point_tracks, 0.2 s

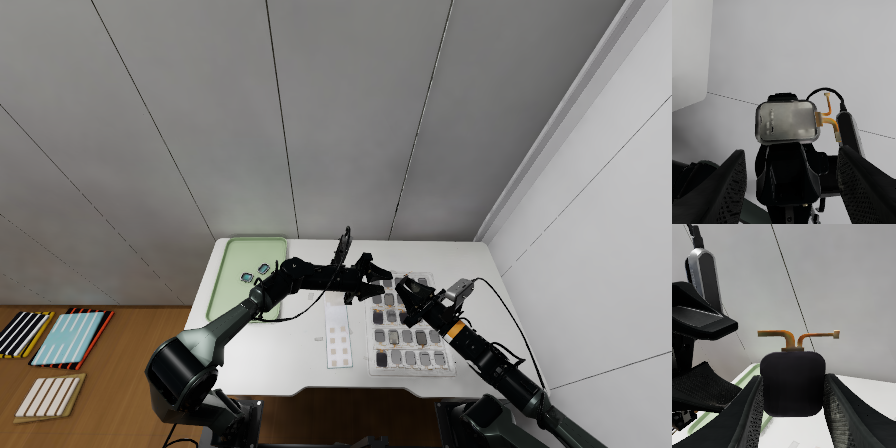R 170 152 676, -63 -57 52, 73 -22 64, 34. L 117 141 664, 96 12 25, 25 -78 -58, 48. Camera 977, 1 -65 -76
0: (445.8, 322.6, 0.613)
1: (398.5, 289.8, 0.659)
2: (410.9, 281.8, 0.693)
10: (336.8, 278.5, 0.633)
11: (389.4, 272.7, 0.644)
12: (379.5, 290.9, 0.683)

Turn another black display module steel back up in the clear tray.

0: (446.9, 323.2, 0.609)
1: (400.0, 289.7, 0.656)
2: (410.7, 282.4, 0.685)
10: (336.8, 278.1, 0.633)
11: (389.4, 272.5, 0.643)
12: (379.8, 290.4, 0.682)
